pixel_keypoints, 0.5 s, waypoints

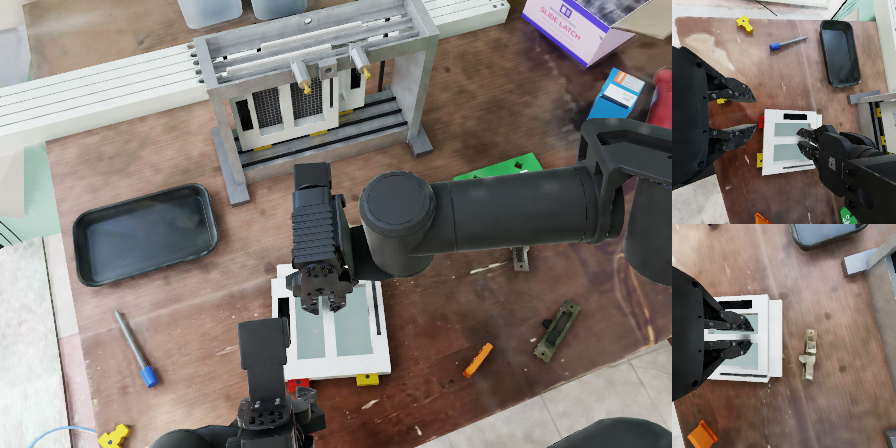R -12 117 792, 0 45 89, 100 -7 3, 16. L -71 225 684, -7 6 100, 99 -11 8, 45. Camera 783, 0 -45 -89

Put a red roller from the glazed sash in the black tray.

R491575501486621501499619500 L453799512485758508432766511
